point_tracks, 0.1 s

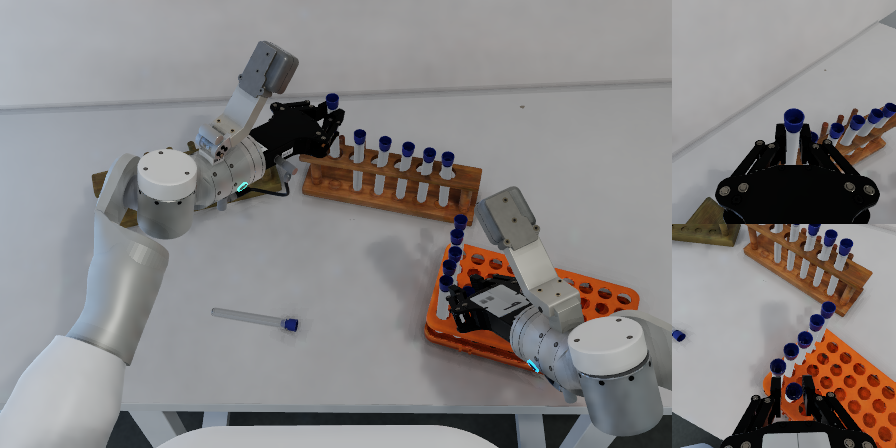R 145 72 862, -30 -20 93, 90 -39 21, 20. L -6 -136 952, 66 -42 62, 73 55 -41, 12. Camera 878, -3 -56 -83
0: (524.8, 322.7, 0.750)
1: (451.7, 296.1, 0.858)
2: (482.7, 281.3, 0.866)
10: (260.6, 148.5, 0.877)
11: (341.0, 119.6, 0.945)
12: (322.0, 106.7, 0.958)

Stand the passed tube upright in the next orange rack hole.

0: (526.4, 308.2, 0.732)
1: (449.5, 284.2, 0.840)
2: (485.5, 267.3, 0.849)
10: (258.1, 129.9, 0.848)
11: (338.0, 98.9, 0.918)
12: (325.8, 90.6, 0.926)
